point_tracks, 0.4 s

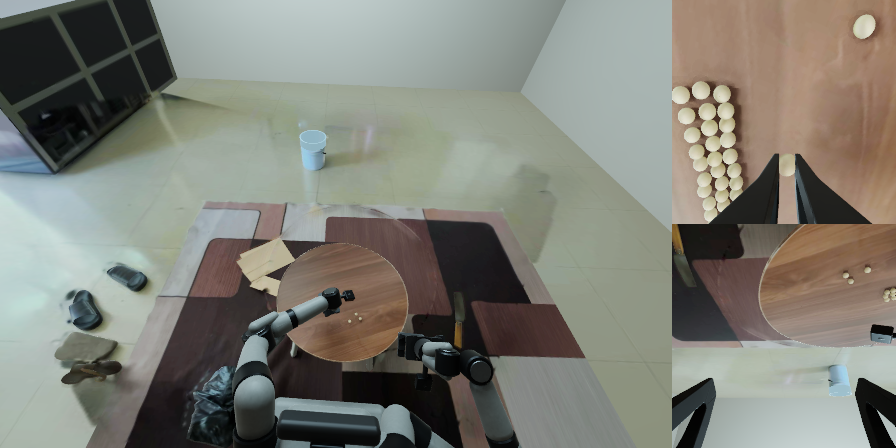R 250 365 884, 3 15 99, -100 -7 4, 89. L -27 380 1235, 2 64 77, 32 73 -61, 9. Camera 1218, 4 -69 -72
0: (427.5, 352.4, 0.765)
1: (433.8, 342.3, 0.882)
2: (398.6, 339.5, 0.886)
10: (328.6, 299.2, 1.143)
11: (330.9, 314.1, 1.226)
12: (328.8, 307.9, 1.244)

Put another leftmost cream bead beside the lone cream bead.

10: (341.5, 302.8, 1.133)
11: (343.4, 315.8, 1.222)
12: (341.6, 310.7, 1.236)
